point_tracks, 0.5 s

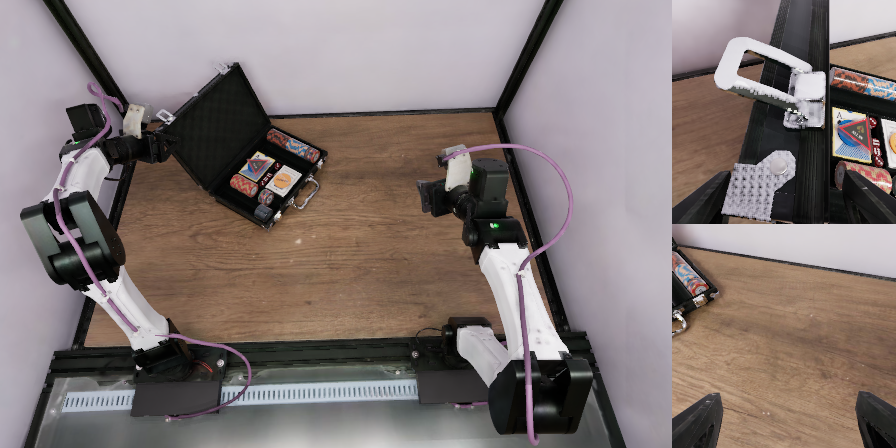R 216 -93 841, -25 -46 85, 95 -27 14, 70. L -417 -208 959, 46 -35 81, 88 25 -40, 57. Camera 923, -1 -49 -87
0: (465.7, 204.1, 0.739)
1: (416.9, 186.3, 0.835)
2: (454.9, 175.8, 0.847)
10: (122.8, 149.5, 0.862)
11: (178.3, 142.3, 0.944)
12: (156.1, 137.3, 0.975)

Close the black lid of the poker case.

0: (465.7, 204.1, 0.739)
1: (416.8, 186.4, 0.835)
2: (454.9, 175.9, 0.848)
10: (150.0, 163.5, 0.823)
11: (203.2, 160.7, 0.918)
12: (180.2, 140.1, 0.924)
